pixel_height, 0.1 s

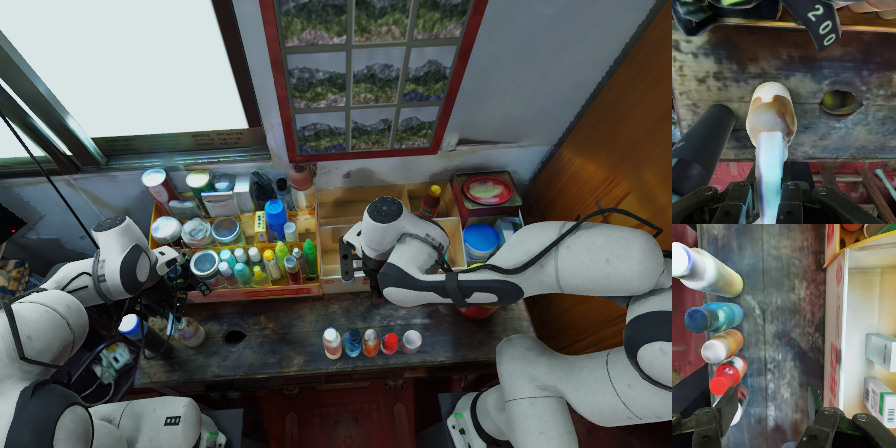R 88 945 420, 1 100 0, -7 0 100, 62. L -459 997 354, 10 96 -25, 99 -7 12, 19. Camera 1179, -1 83 55, 100 2 0

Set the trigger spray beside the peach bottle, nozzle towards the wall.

R374287233500500500499 L174317184500501500481
